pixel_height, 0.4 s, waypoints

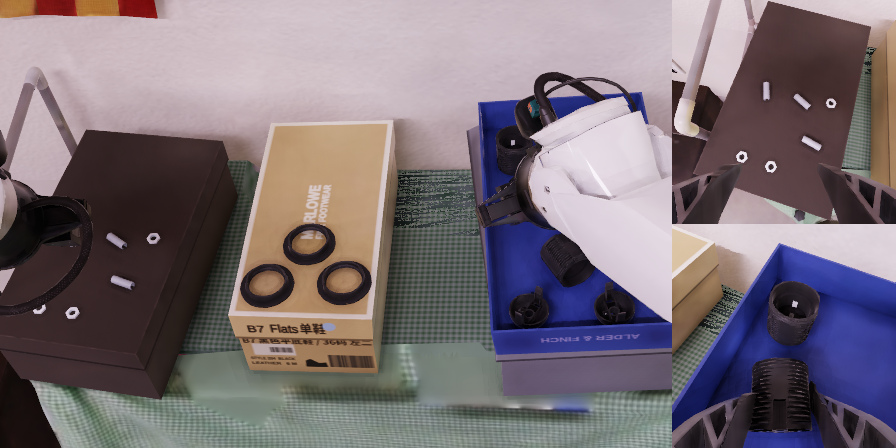R 85 816 663, -13 79 60, 95 -8 31, 37. L -378 724 584, -4 88 46, 100 0 7, 57. Camera 957, -11 78 62, 99 14 0

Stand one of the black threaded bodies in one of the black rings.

R534171181501493492489 L043245233500500500501
